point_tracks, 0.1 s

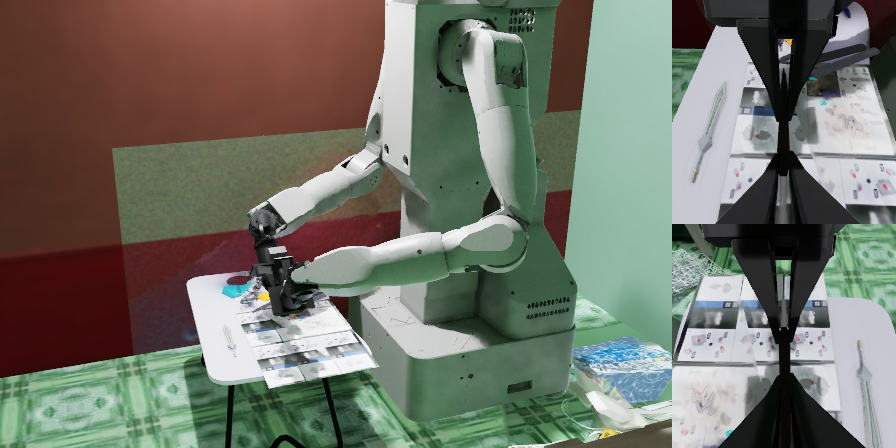R -145 189 1876, 24 89 -38, -94 12 -32, 7. L -127 207 1830, -25 39 89, 94 -12 32, 9. Camera 926, 0 -94 -34
0: (268.3, 255.9, 1.922)
1: (283.5, 298.4, 1.881)
2: (273.1, 300.0, 1.872)
10: (294.2, 293.4, 1.724)
11: (290.2, 307.6, 1.834)
12: (278.7, 309.5, 1.825)

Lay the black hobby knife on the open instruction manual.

0: (268.4, 255.9, 1.922)
1: (282.4, 298.6, 1.880)
2: (274.5, 299.8, 1.873)
10: (294.1, 293.4, 1.723)
11: (288.3, 307.9, 1.833)
12: (280.5, 309.2, 1.827)
